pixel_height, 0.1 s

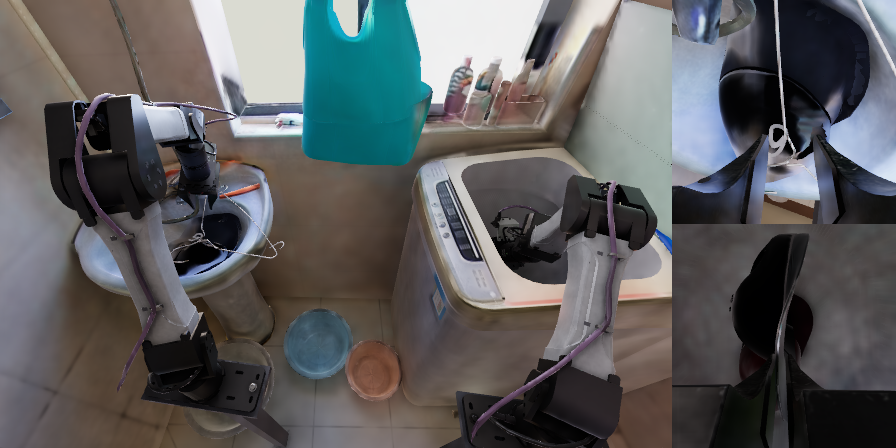R 479 766 527, -4 81 58, 100 0 6, 7. L -370 491 551, -27 92 28, 96 24 16, 37. Camera 1034, -3 73 69, 100 3 0

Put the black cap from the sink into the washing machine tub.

R495270245500503491493 L200203538499496506500
